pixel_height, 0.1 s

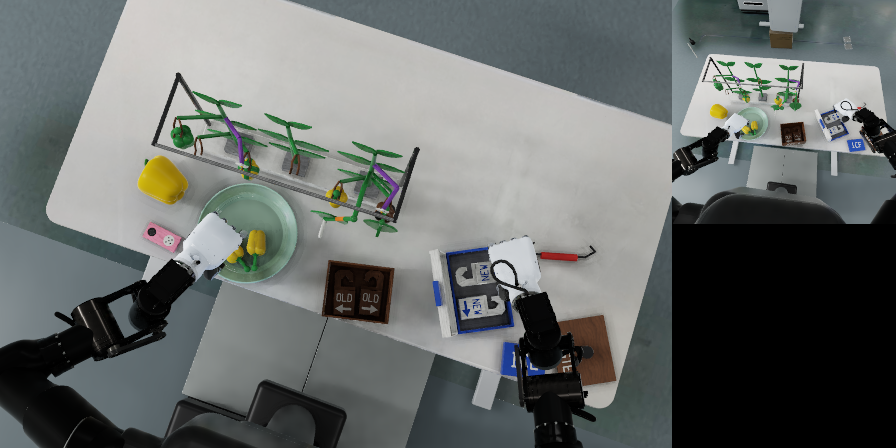R 310 1506 108, -24 97 -3, -13 0 99, 41, tips -27 112 188, -31 175 207, -38 125 157, -59 130 148, -79 136 140. L -206 1498 143, 14 98 -10, 58 0 82, 50, tips 9 107 197, 10 190 202, 23 127 151, 45 133 146, 66 138 140. Camera 1560, 0 99 13, 100 0 0

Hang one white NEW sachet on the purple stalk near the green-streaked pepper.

R496267073503499504485i500500500 L230253062500500500505t500501500i500499500
